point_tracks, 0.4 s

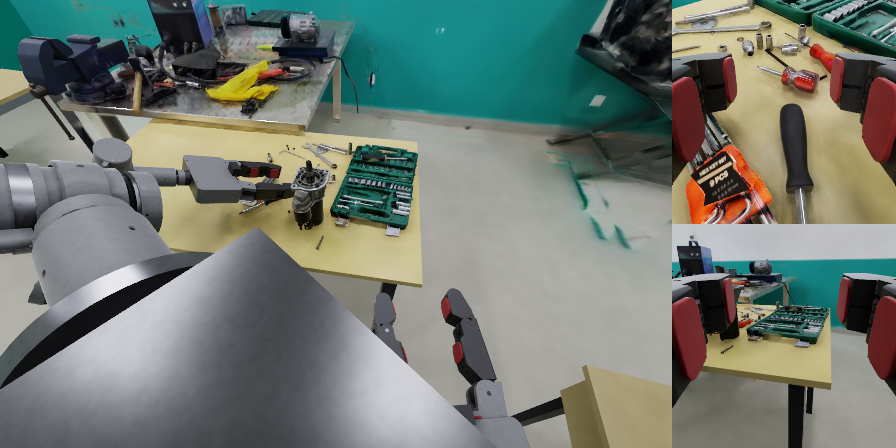R 140 138 505, -6 -77 64, 100 -4 5, 106. L -172 -142 957, 77 -7 64, 51 67 -55, 97. Base. Head 46 48. Camera 675, 0 -67 -75
0: (436.2, 380.0, 0.428)
1: (380.8, 305.2, 0.502)
2: (452.3, 301.4, 0.508)
10: (248.7, 179.6, 0.880)
11: (291.2, 191.5, 0.925)
12: (276.6, 170.6, 0.989)
base: (0.000, 0.000, 0.000)
head: (0.798, 0.843)

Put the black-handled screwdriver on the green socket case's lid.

0: (436.0, 379.9, 0.428)
1: (380.9, 305.2, 0.502)
2: (452.0, 301.4, 0.508)
10: (249.0, 181.6, 0.884)
11: (290.8, 191.9, 0.930)
12: (277.9, 173.0, 0.987)
base: (0.000, 0.000, 0.001)
